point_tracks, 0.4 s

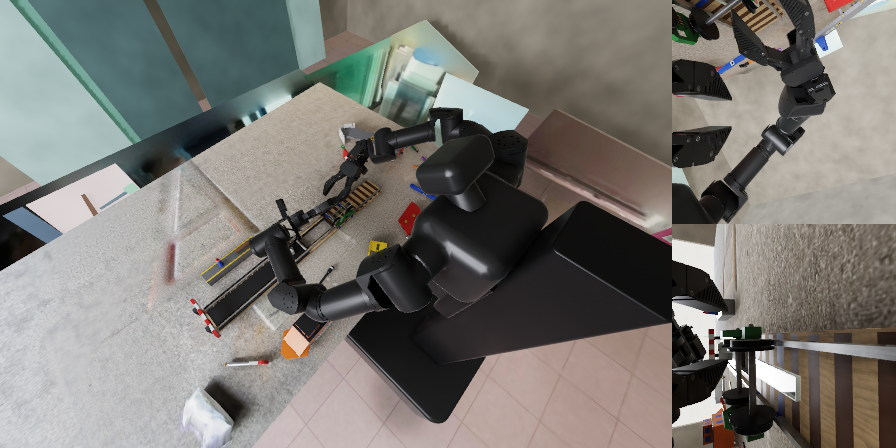R -25 -114 1142, -61 79 10, 71 59 -38, 57. L -9 -84 1008, 87 -48 12, 8 -10 -99, 30. Camera 996, -1 -52 -85
0: (347.1, 175.6, 1.130)
1: (324.2, 193.0, 1.157)
2: (336.6, 202.8, 1.127)
10: (306.2, 217.0, 0.993)
11: (334.2, 200.9, 0.983)
12: (333.3, 203.4, 1.033)

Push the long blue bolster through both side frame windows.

0: (364.3, 166.2, 1.121)
1: (338.9, 180.2, 1.159)
2: (349.4, 191.6, 1.117)
10: (306.2, 216.9, 0.993)
11: (334.3, 200.9, 0.983)
12: (333.3, 203.3, 1.033)
